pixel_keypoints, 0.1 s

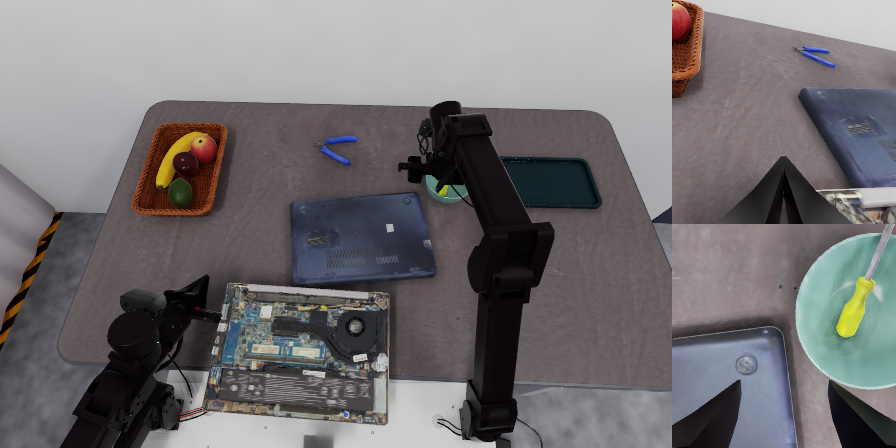R 219 -101 897, -3 24 97, 100 5 1, 51. L -259 113 753, 33 -63 70, 93 8 -37, 0. Camera 849, -1 -49 -87

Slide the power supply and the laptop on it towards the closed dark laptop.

R602410493565447481596446495 L338657484386591491379590494
